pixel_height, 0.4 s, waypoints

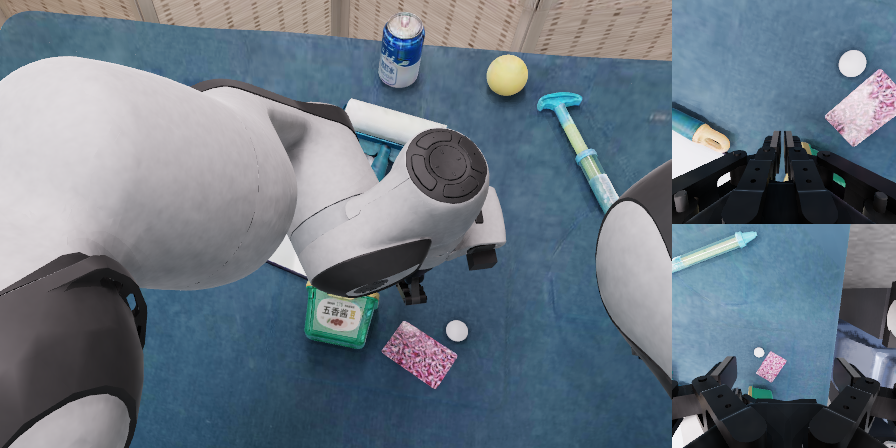R 264 553 227, -1 100 2, -8 2 -100, 85. L 82 786 365, -3 98 18, 13 18 -98, 5. Camera 876, 0 88 48, 100 0 0

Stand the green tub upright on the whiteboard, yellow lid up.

L364281131500525500560
